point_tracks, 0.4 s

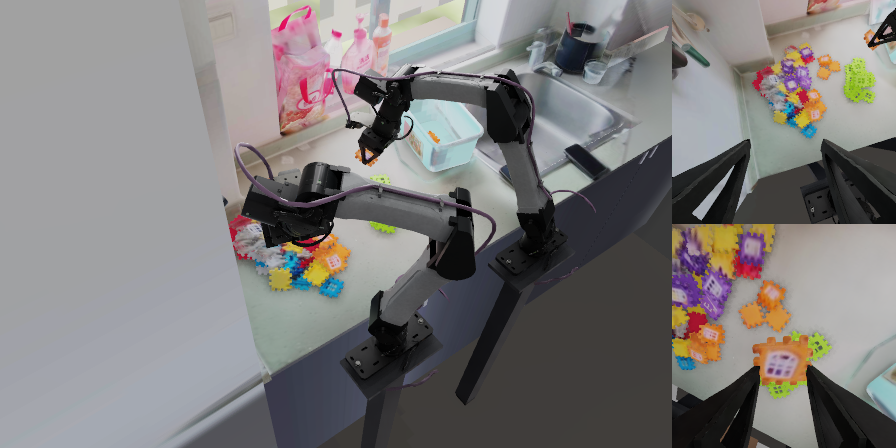R 91 -180 1400, -28 62 73, 51 -55 66, 47. L -87 2 1042, -20 7 98, 95 -22 21, 72. Camera 1093, 1 -65 -76
0: (386.7, 120.6, 1.312)
1: (364.4, 161.4, 1.377)
2: (376.4, 149.6, 1.422)
10: (299.6, 220.2, 0.925)
11: (314.1, 219.8, 1.052)
12: (268.7, 230.3, 1.033)

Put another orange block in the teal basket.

0: (407.6, 100.9, 1.323)
1: (388.8, 135.8, 1.412)
2: (393.9, 132.1, 1.425)
10: (299.6, 220.4, 0.925)
11: (314.2, 219.9, 1.052)
12: (268.7, 230.5, 1.033)
